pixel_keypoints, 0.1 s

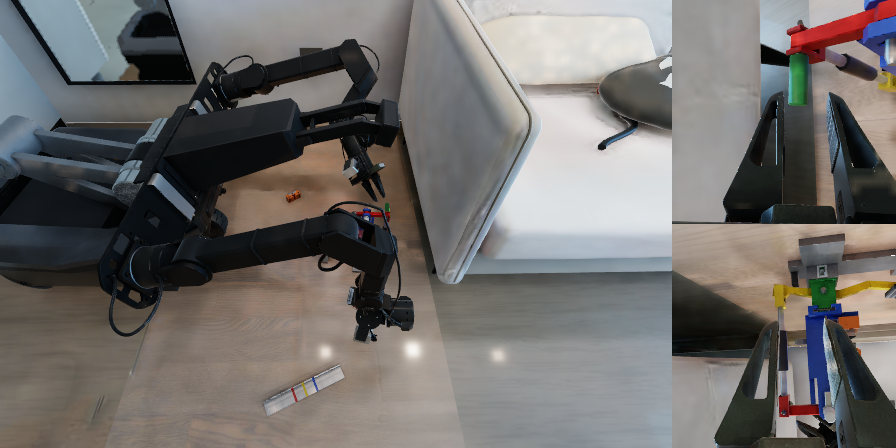R 91 186 921, 10 -8 99, -97 -21 9, 25. L 128 -85 1001, 45 89 -5, -72 40 57, 23. Camera 980, 1 -61 -79

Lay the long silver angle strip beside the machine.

R516635469524628473511622473 L524406500538462497547454502
